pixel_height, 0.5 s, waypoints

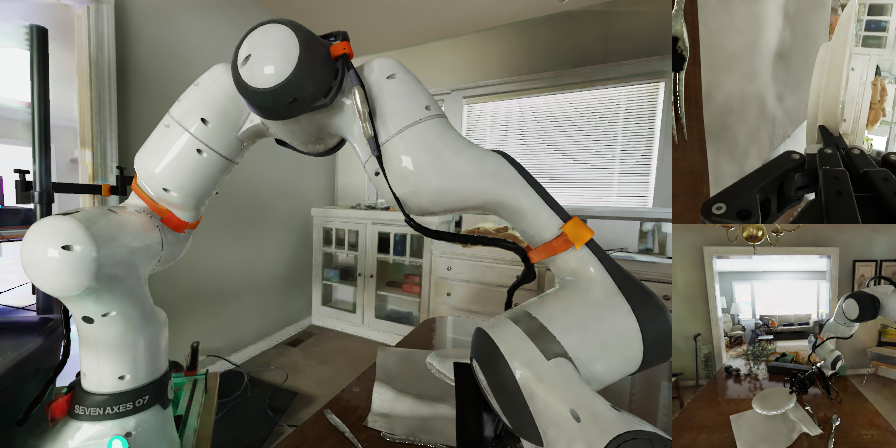R 283 334 530, 16 39 91, 6 -92 39, 3. Camera 410, 0 8 100, 100 -2 0

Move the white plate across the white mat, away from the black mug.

R471380073500489501497
